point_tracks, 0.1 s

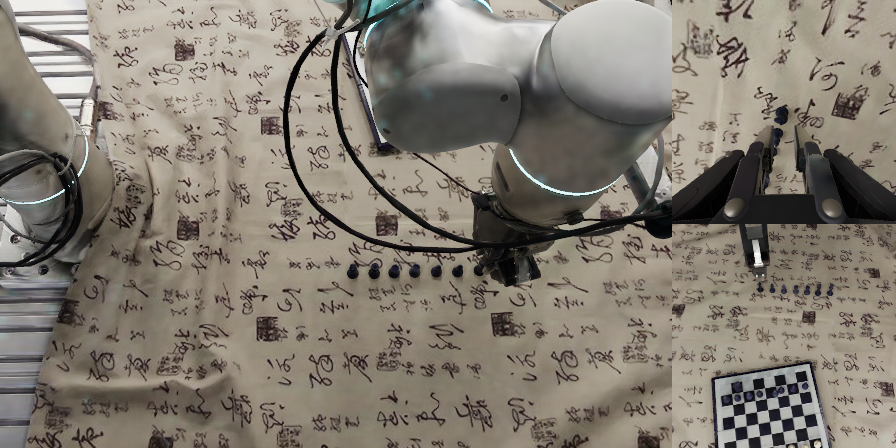R 193 45 811, 1 36 93, 26 90 -35, 17. Camera 836, -1 -37 -93
0: (510.8, 225.2, 0.699)
1: (482.8, 246.0, 0.817)
2: (492.9, 272.9, 0.804)

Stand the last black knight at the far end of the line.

0: (512.1, 224.1, 0.696)
1: (484.1, 245.0, 0.815)
2: (494.2, 272.0, 0.801)
